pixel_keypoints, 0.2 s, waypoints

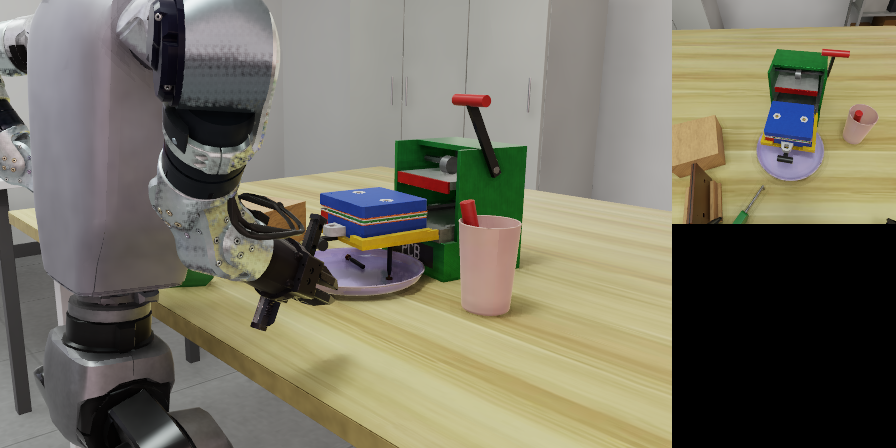R -8 68 668, 51 33 79, -29 94 -21, 8. L -216 8 905, 89 39 25, -14 -29 95, 34. Camera 291, 0 -97 -22

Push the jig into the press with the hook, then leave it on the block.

R421550499 L261481505345529507342547502
